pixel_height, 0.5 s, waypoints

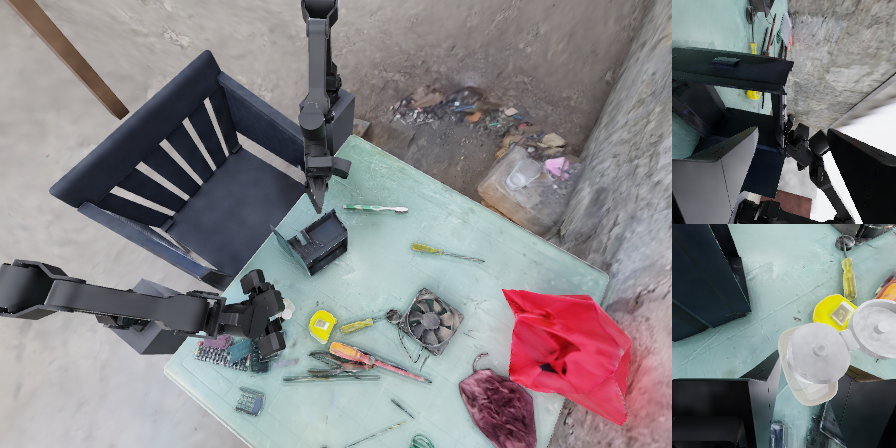R -124 794 100, 60 76 24, 37 0 -93, 28. L -40 695 325, 8 18 -98, 11 -98 -17, 61. Camera 862, 0 93 37, 100 0 0

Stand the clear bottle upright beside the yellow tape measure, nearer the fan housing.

R286308049500499500472 L319206167500500500499
